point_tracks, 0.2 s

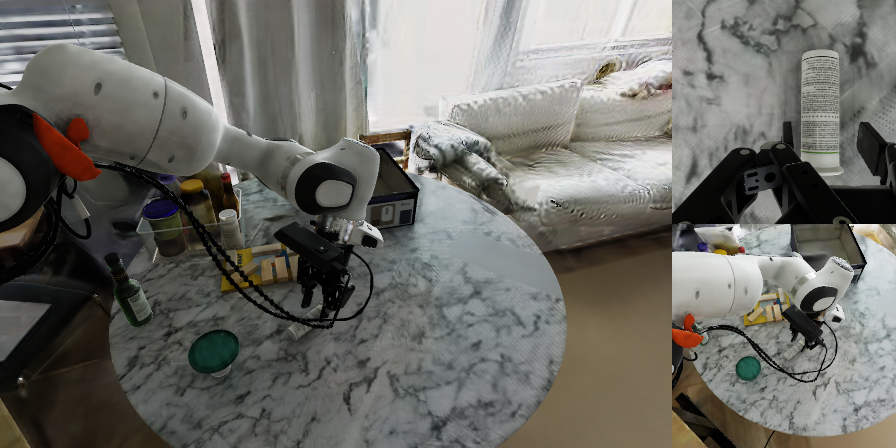R -44 176 747, -27 92 30, -70 -40 59, 51. Camera 602, -2 -82 -57
0: (330.2, 258.0, 0.711)
1: (326.6, 319.7, 0.726)
2: (303.5, 300.9, 0.769)

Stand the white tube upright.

0: (328.5, 263.0, 0.711)
1: (326.2, 324.4, 0.728)
2: (302.9, 305.3, 0.771)
